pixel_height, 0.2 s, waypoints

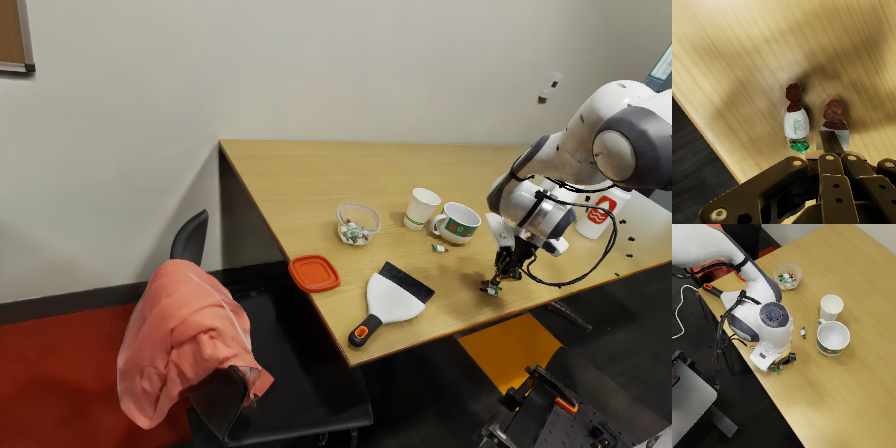R 642 638 827, 0 100 0, 4 0 100, 0. Camera 666, 16 56 81, 96 -28 0

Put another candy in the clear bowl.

R494280024499499500500
